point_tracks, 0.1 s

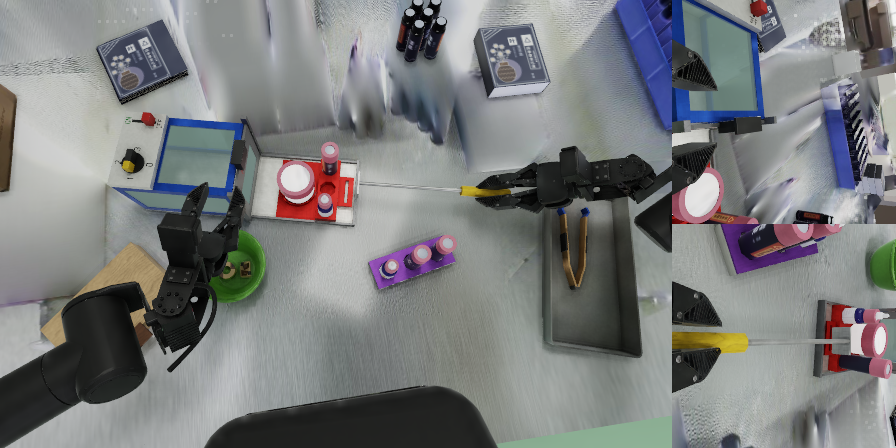R 306 -67 795, -75 7 66, 8 -98 20, 20. L -202 -56 673, 6 -76 64, 99 13 7, 49. Camera 830, 0 -27 -96
0: (547.4, 183.4, 0.716)
1: (483.1, 200.9, 0.791)
2: (483.2, 182.5, 0.799)
10: (202.0, 246.9, 0.596)
11: (240.8, 194.9, 0.676)
12: (201.3, 189.5, 0.671)

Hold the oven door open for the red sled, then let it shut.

0: (547.4, 183.4, 0.716)
1: (483.2, 196.2, 0.793)
2: (483.2, 187.0, 0.797)
10: (205.0, 242.6, 0.603)
11: (243.7, 190.2, 0.679)
12: (204.1, 185.7, 0.677)
